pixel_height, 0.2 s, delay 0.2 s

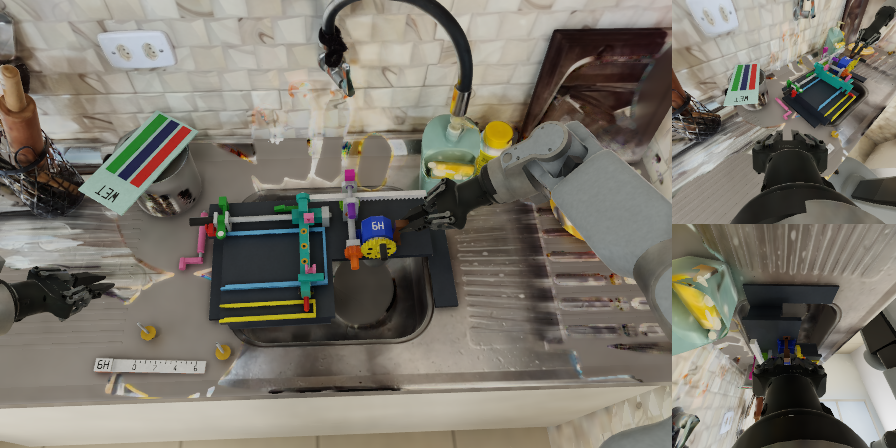R 122 826 449, -73 68 -5, 6 -1 -100, 14. L -377 791 327, 37 78 50, 80 0 -60, 21. Camera 952, 0 88 48, 100 0 0

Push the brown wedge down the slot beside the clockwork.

R404228120500499503486 L105282161500500500500
